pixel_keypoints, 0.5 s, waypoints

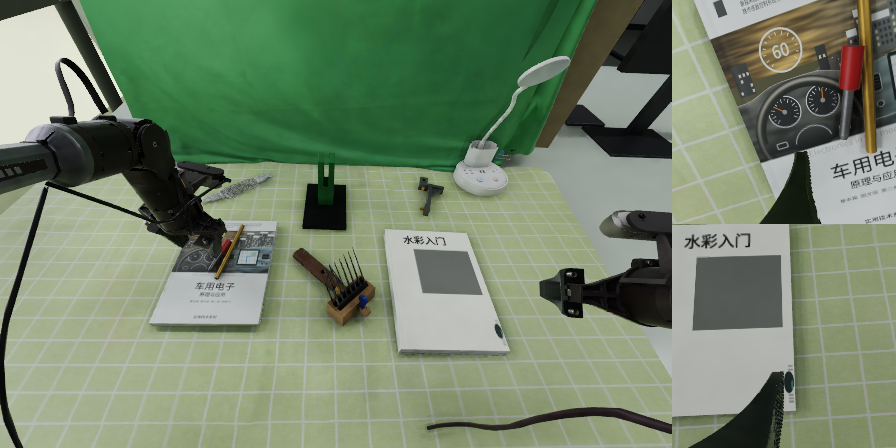R 336 89 398, 0 14 99, 100 6 -1, 98. L -242 35 529, -1 60 80, 95 26 -19, 63. Camera 515, 4 -67 -74

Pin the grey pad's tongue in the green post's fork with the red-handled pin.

R854615500704596500797604500 L335464505375537511354526496
